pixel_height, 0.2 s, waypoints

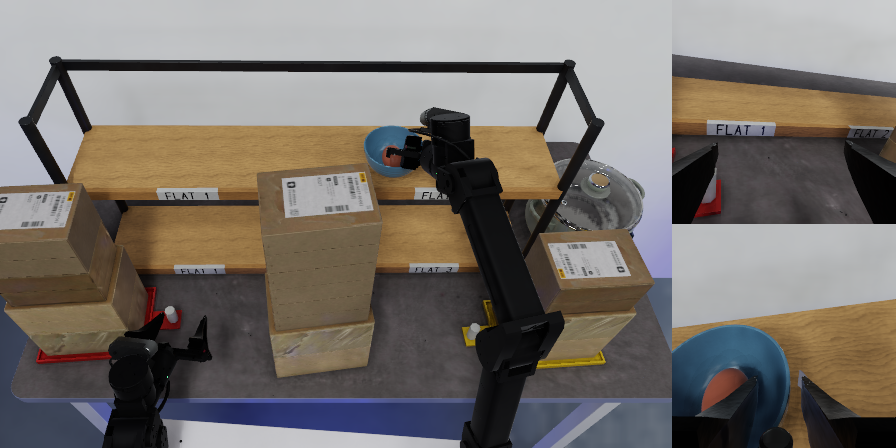R 181 731 748, -14 54 83, 98 21 3, 31. L -280 955 491, 22 15 96, 96 -20 -18, 91. Camera 1084, 2 79 61, 100 -2 0

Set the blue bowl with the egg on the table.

R419149346501500500499
